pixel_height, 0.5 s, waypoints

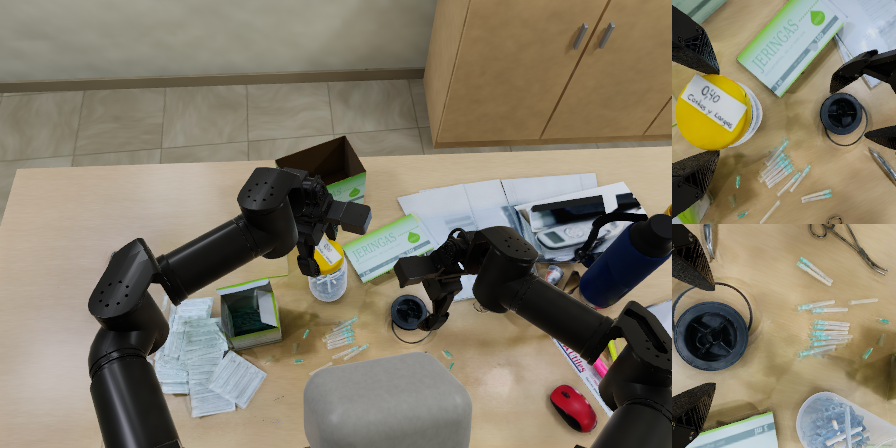R 150 1158 436, -36 92 -11, -32 -1 95, 92. L -30 1054 510, 20 98 -8, -36 0 -93, 78. Camera 1196, -1 87 49, 100 1 0

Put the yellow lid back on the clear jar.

R408308038500500500501 L328260138502500506489
